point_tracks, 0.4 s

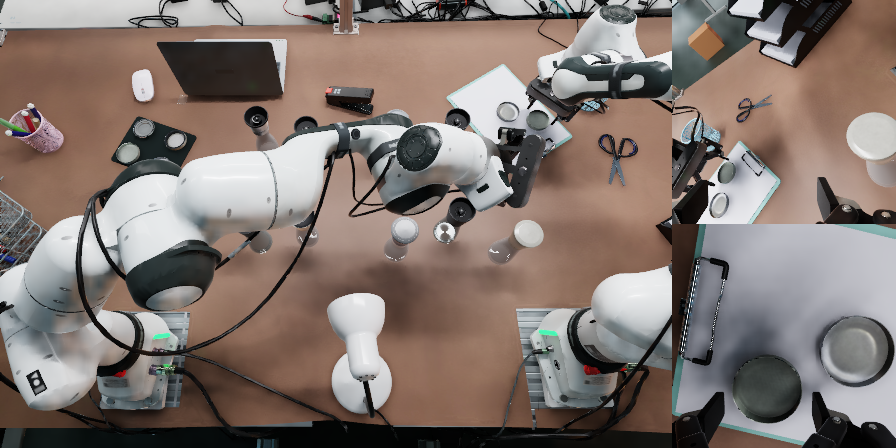R 592 -316 1152, 3 34 94, -71 -65 25, 76. L 375 -110 818, 74 0 67, -19 96 21, 89. Camera 1044, -2 -32 -95
0: (562.7, 86.9, 1.039)
1: (555.8, 124.3, 1.140)
2: (527.6, 104.8, 1.165)
10: (491.2, 164.3, 0.738)
11: (511.8, 196.1, 0.830)
12: (527.2, 143.6, 0.807)

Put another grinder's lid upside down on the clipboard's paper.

0: (576.9, 85.9, 0.986)
1: (564.4, 130.6, 1.081)
2: (530.6, 107.2, 1.103)
10: (490.3, 171.9, 0.744)
11: (512.5, 206.0, 0.831)
12: (524.0, 153.6, 0.819)
